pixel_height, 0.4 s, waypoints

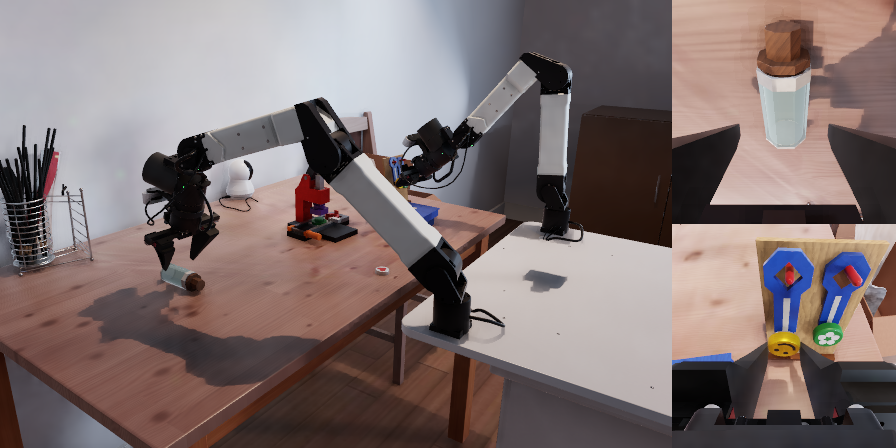R 190 424 1569, -56 64 53, 69 -1 73, 29. L -307 446 1057, -26 94 21, -61 1 -79, 65. Camera 502, 0 33 94, 100 -1 0

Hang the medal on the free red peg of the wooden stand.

R401183078500500501471 L180260055500500500501
